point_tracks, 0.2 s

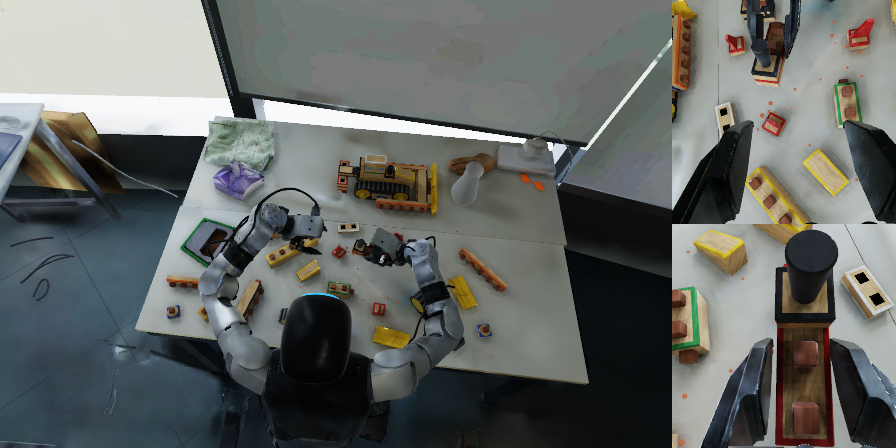R 93 77 1135, -70 2 71, 38 -83 40, 31. L -38 42 1042, 70 35 62, -21 93 -29, 54. Camera 1107, 0 -51 -86
0: (405.5, 253.3, 1.050)
1: (366.5, 259.9, 1.125)
2: (372.9, 244.1, 1.145)
10: (284.3, 224.2, 0.967)
11: (317.8, 254.7, 1.031)
12: (324.2, 227.1, 1.053)

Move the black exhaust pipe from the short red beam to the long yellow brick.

0: (399.8, 252.6, 1.033)
1: (361.3, 253.6, 1.110)
2: (363.7, 247.1, 1.118)
10: (284.6, 223.5, 0.965)
11: (318.3, 254.0, 1.029)
12: (324.8, 226.7, 1.049)
